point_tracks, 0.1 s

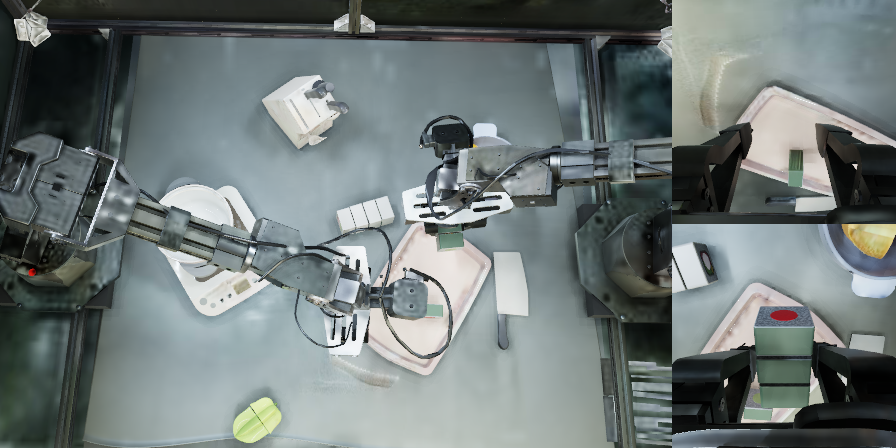R 171 5 1008, 3 29 96, 100 -9 0, 36. L 34 132 992, 25 30 92, 6 -95 29, 52. Camera 1064, 1 -29 -96
0: (459.3, 201.7, 0.893)
1: (429.1, 228.9, 1.008)
2: (465.7, 225.4, 1.008)
10: (339.3, 295.6, 0.881)
11: (359.8, 287.8, 1.002)
12: (357.3, 335.4, 0.981)

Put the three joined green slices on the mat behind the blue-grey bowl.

0: (467.2, 178.4, 0.885)
1: (437.9, 208.4, 0.999)
2: (466.1, 203.2, 1.001)
10: (361.0, 290.8, 0.885)
11: (378.5, 283.5, 1.006)
12: (376.5, 331.0, 0.985)
